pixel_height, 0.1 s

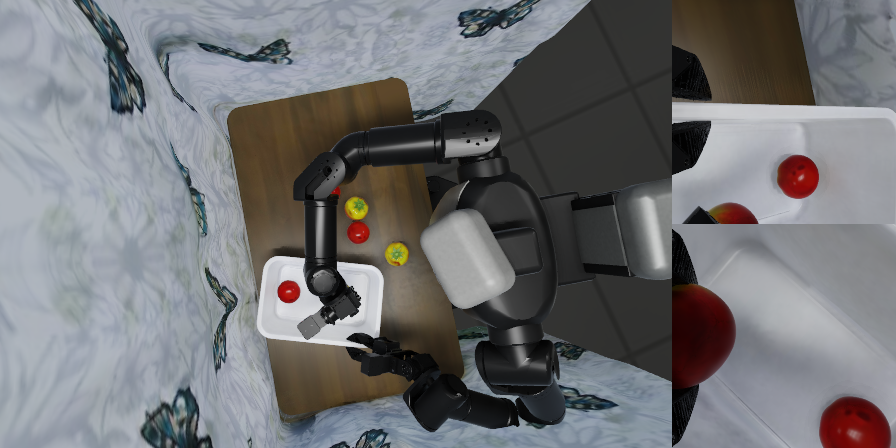R 18 1316 -144, 2 100 0, -59 1 80, 67. L 37 1276 -278, -67 74 7, 11 0 99, 15. Camera 1444, 0 100 5, 100 0 0

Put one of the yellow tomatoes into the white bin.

R348292075501500499493 L350343168500500500494
